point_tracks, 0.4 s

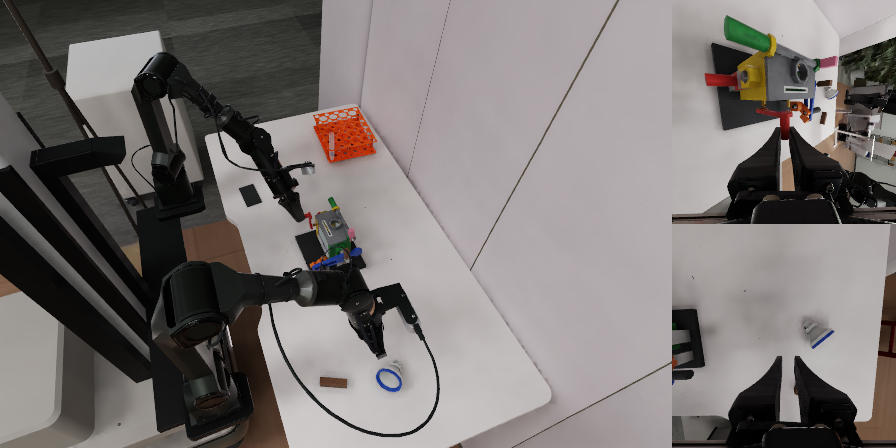R 76 226 869, 23 54 81, 34 74 -59, 15. L -96 -19 1068, 48 85 23, 26 11 -96, 10. Camera 959, 0 -63 -78
0: (361.5, 308.9, 0.771)
1: (368.4, 322.3, 0.879)
2: (374.8, 337.1, 0.858)
10: (276.1, 176.8, 1.040)
11: (300.6, 217.2, 1.054)
12: (298.6, 216.1, 1.082)

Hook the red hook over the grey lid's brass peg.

0: (361.5, 308.9, 0.771)
1: (368.4, 322.2, 0.879)
2: (374.9, 337.1, 0.858)
10: (277.8, 176.1, 1.041)
11: (301.9, 216.3, 1.059)
12: (300.5, 215.6, 1.078)
